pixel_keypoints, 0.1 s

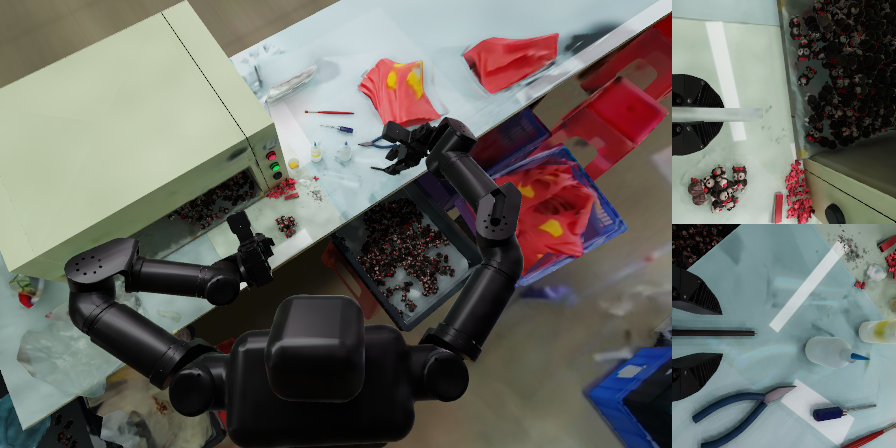R 174 -196 1188, -42 18 89, 22 -93 29, 39. L -242 45 1083, -22 -22 95, 91 -40 12, 6. Camera 1125, 0 -30 -95

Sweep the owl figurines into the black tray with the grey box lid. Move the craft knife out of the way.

R578391492554424492557397494 L427538502427520501422524501
